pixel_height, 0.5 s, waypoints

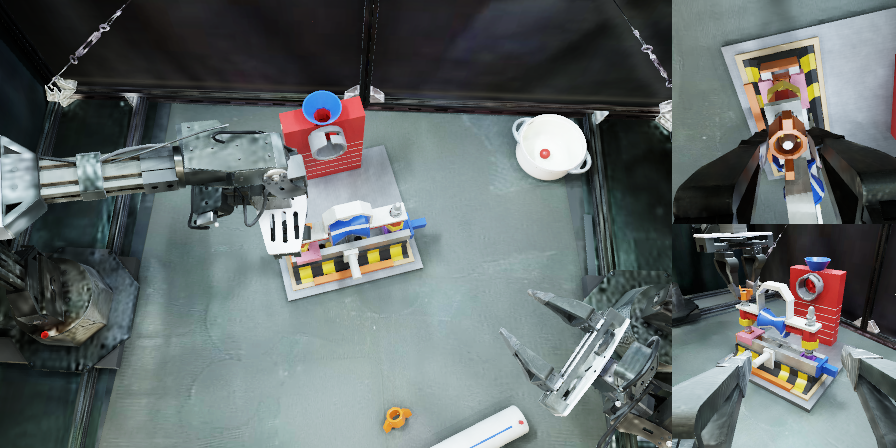R 241 723 148, -77 -4 64, 64 -4 77, 59. L -62 779 290, 1 100 0, -9 0 100, 25. Camera 943, 0 93 36, 100 0 0

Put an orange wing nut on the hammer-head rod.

R521315220499501499501 L298229161500500499475
